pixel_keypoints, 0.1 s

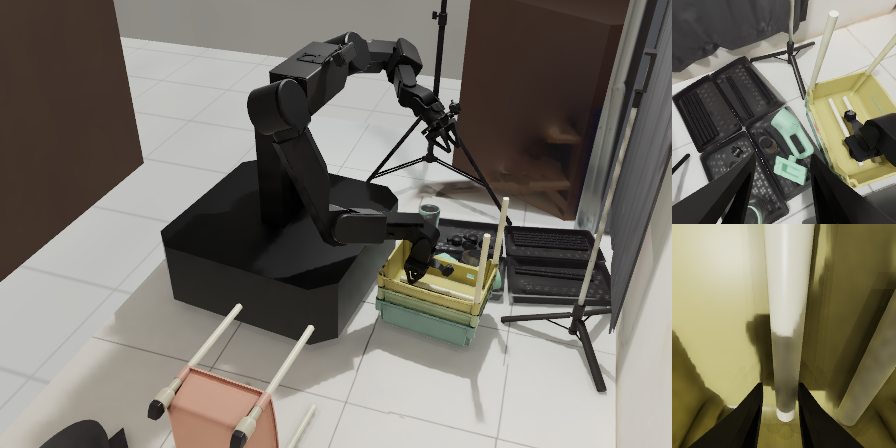R 239 169 2040, -18 75 63, -44 52 -74, 27. L 356 -236 2005, 53 84 -5, -70 41 -59, 44. Base. Camera 1403, 0 -83 -56

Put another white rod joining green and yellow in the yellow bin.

R587538500580573502574588499 L594336500608391499623379501 B500500500
